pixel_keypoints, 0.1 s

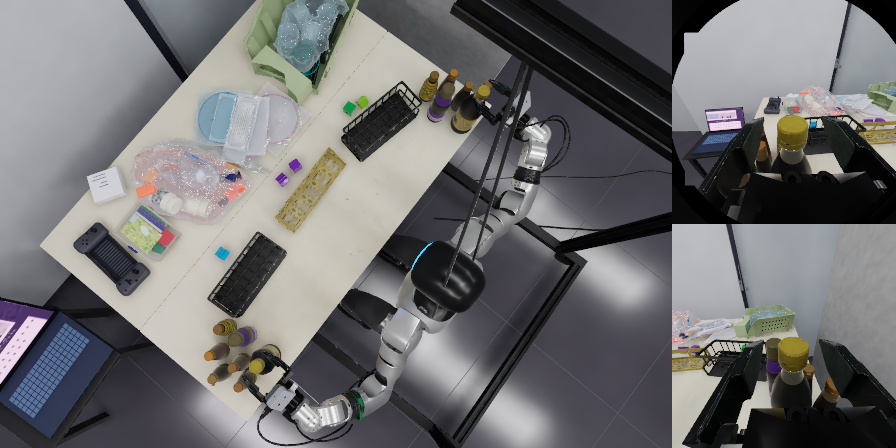R 379 -337 1236, -73 -67 10, 68 -73 11, 62. L -187 333 1132, -75 -65 10, 66 -75 10, 66. Camera 1410, 0 -16 -99

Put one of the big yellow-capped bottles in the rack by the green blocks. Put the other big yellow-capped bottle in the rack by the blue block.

R678345507632318507654282508 L454758509430684509403729508
